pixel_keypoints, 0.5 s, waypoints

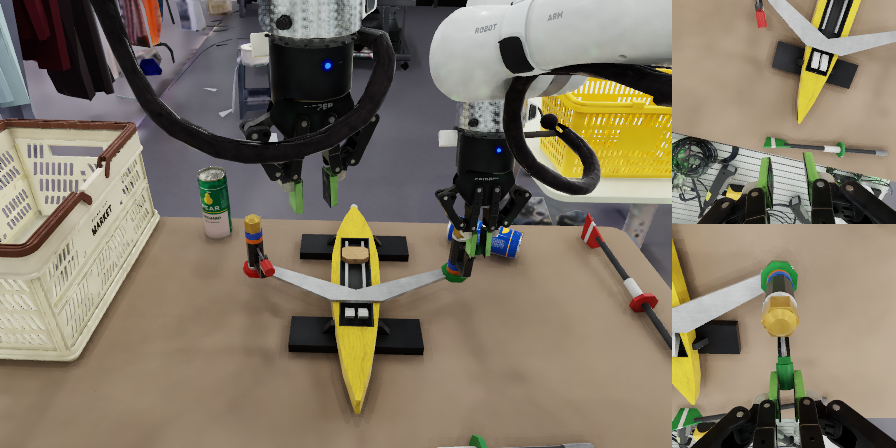R 205 31 740, 1 93 36, 100 -4 7, 16. L -25 -30 540, -2 83 56, 92 -20 32, 31. Camera 585, 2 -83 -56

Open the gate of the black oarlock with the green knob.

R643375518629495519642494517 L475291500500450501451465498
